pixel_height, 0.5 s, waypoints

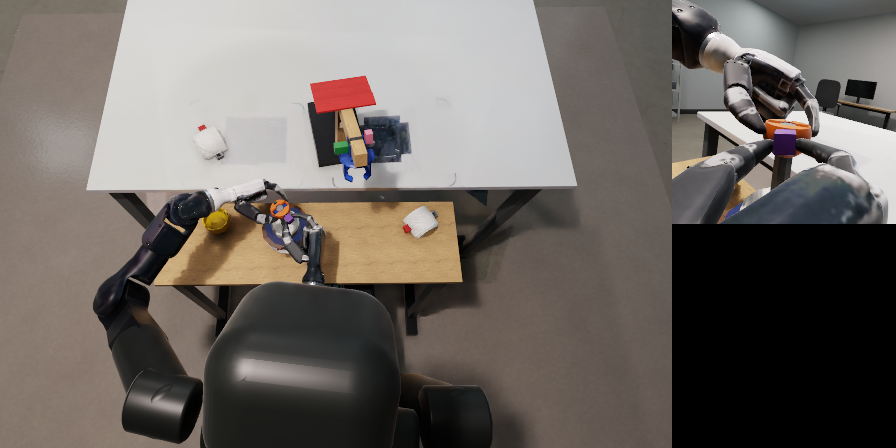R -107 983 408, -73 -14 67, 69 -16 71, 16, tips -1 94 167, 6 134 172, -6 102 117, -26 105 118, -44 107 116. L -129 979 432, 80 52 -30, 36 -1 93, 46, tips -6 74 182, -5 140 187, 9 98 122, 27 101 123, 45 104 119. Camera 1085, 0 93 37, 100 0 0

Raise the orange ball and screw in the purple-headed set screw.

R288219106500500501521t500495502i500504501r500500500l500500500 L281211103499501500484t500499500i500500500
